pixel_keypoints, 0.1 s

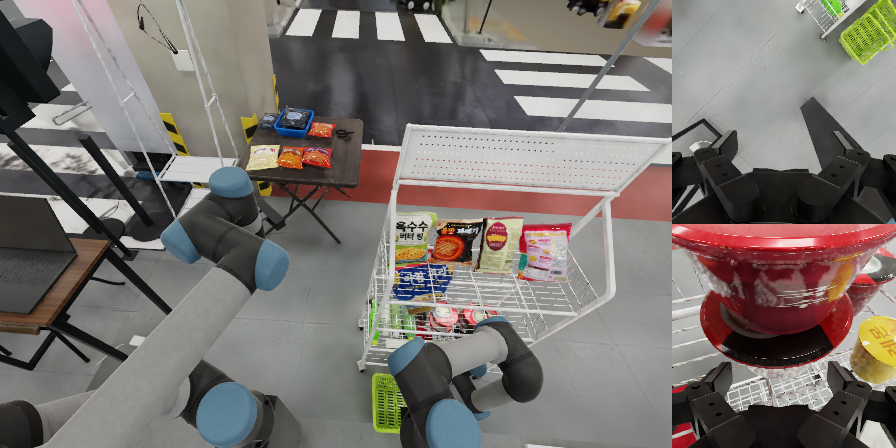R 678 558 1439, 29 -16 94, 92 31 -23, 85. L -211 104 757, -2 65 76, 70 55 -45, 85. Camera 956, 2 -65 -76

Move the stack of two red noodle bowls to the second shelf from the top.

R634679502 L414516500
